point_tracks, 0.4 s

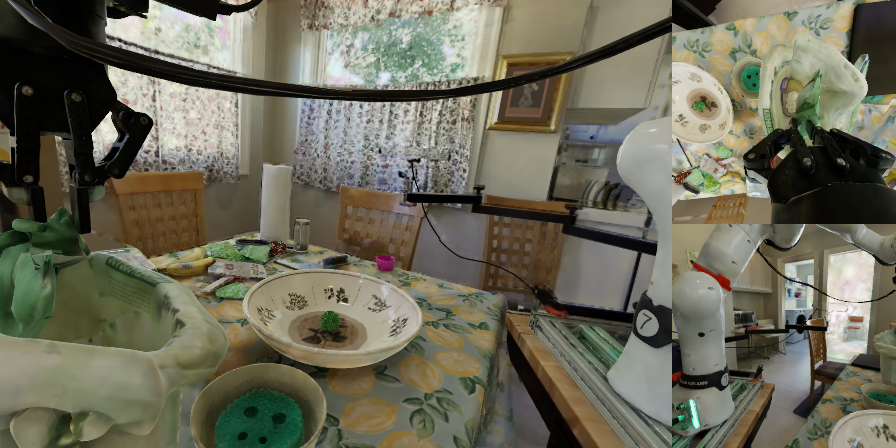R -212 -5 252, -7 97 22, -63 12 -76, 21. Camera 346, 8 -97 -22
0: (41.8, 48.7, 0.226)
1: (92.8, 215.4, 0.267)
2: (24.4, 221.2, 0.236)

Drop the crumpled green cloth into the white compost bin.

0: (53.1, 35.6, 0.224)
1: (129.7, 203.5, 0.281)
2: (-6.3, 211.9, 0.219)
